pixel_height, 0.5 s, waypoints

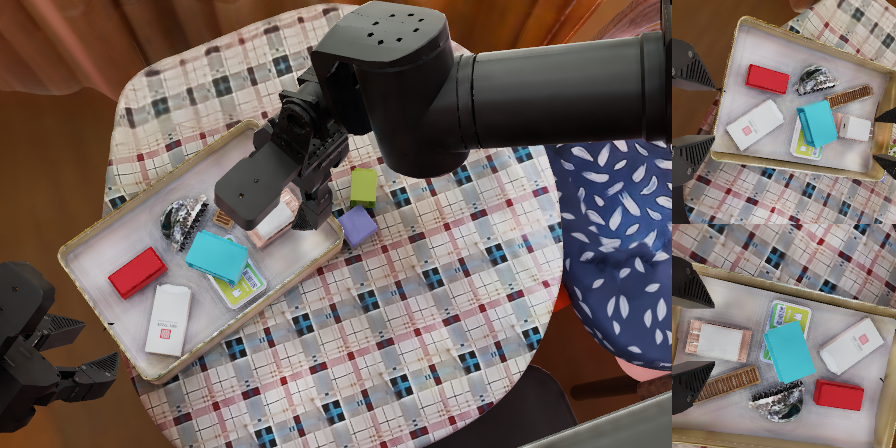R -62 882 255, -19 97 -14, -75 -5 66, 51. L -260 834 81, 22 94 26, 76 0 -65, 44. Camera 970, 0 97 25, 100 0 0

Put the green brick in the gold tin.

R326177123510473497501 L089349136500500500501
